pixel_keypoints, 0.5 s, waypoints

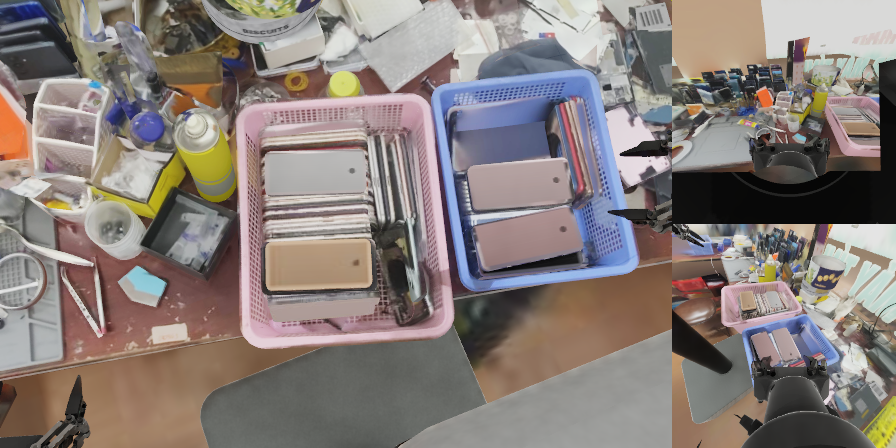R 362 -52 942, -59 -1 81, 27 -95 18, 79. L -337 181 841, -6 -64 77, 100 -7 1, 89. Camera 1090, 0 -27 -96

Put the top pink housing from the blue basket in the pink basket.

R833434521772537521751436528
